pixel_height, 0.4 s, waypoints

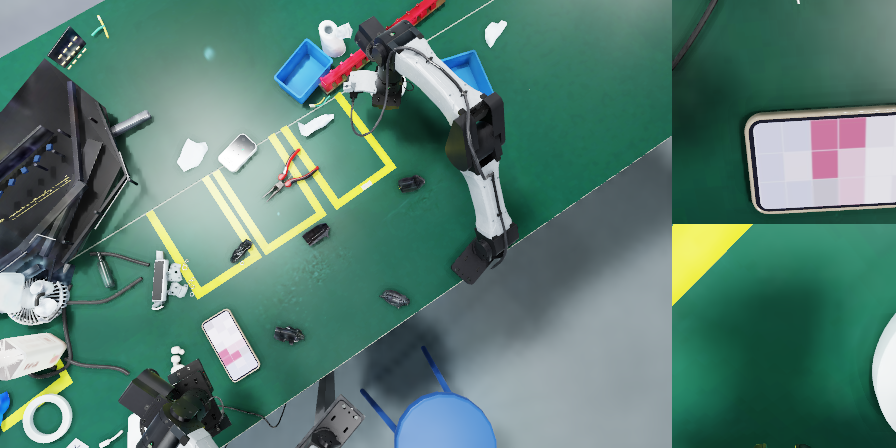R 138 948 451, 4 100 -6, 12 5 99, 9. L -261 872 -233, -8 100 -5, -49 0 87, 97. Camera 1025, 1 99 15, 100 -1 0

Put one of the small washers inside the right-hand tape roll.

R391078083512504509491 L206394153500500500499
